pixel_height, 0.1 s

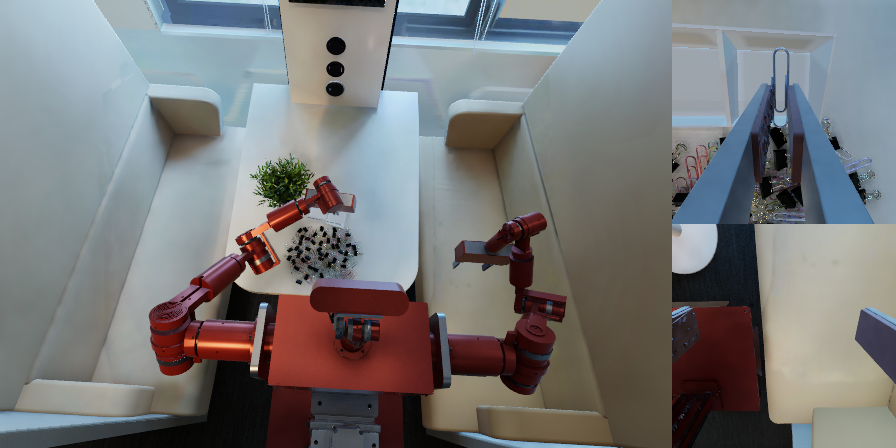R 482 1111 411, 1 100 4, 100 0 -8, 94. L 26 1126 626, 16 96 23, 97 -11 -20, 9. Camera 1201, 2 89 45, 100 -2 0

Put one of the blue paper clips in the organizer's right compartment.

R470266090 L336212069500501500491
